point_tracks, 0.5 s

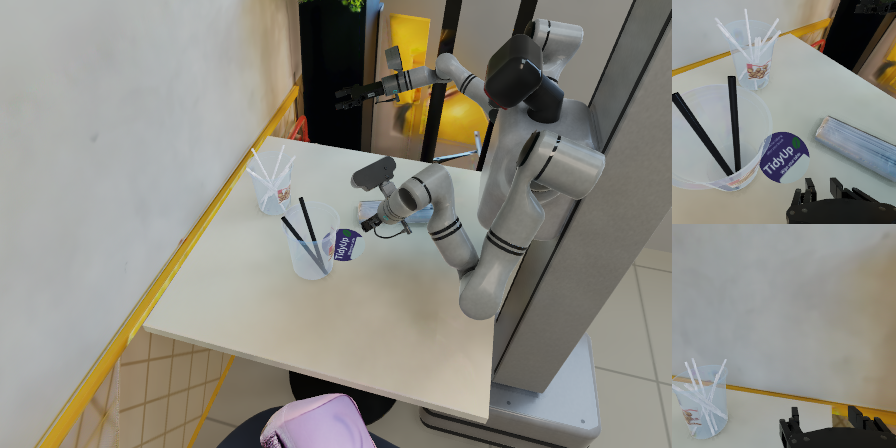R 13 -378 1445, -95 21 22, 0 -70 71, 64. L 88 0 1144, -20 19 96, 85 -45 27, 25. Camera 963, 0 -70 -71
0: (378.8, 88.8, 1.419)
1: (340.4, 107.0, 1.415)
2: (340.3, 92.6, 1.475)
10: (387.7, 213.3, 1.029)
11: (380.3, 219.6, 1.150)
12: (364.6, 228.1, 1.138)

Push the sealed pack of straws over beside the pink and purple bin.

10: (389.4, 196.7, 1.074)
11: (382.2, 208.1, 1.193)
12: (369.2, 213.9, 1.183)
